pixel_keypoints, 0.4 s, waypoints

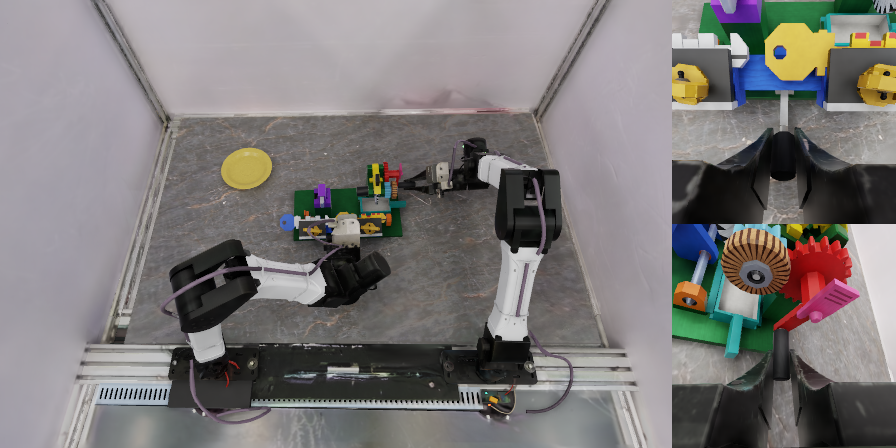R 192 -104 1077, -96 5 26, -6 -100 -1, 15. L 16 61 999, -3 -58 82, 100 -5 0, 19. Camera 962, -3 -48 -88

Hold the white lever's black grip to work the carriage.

R619436500572447500572436500 L510581489511532493503533493
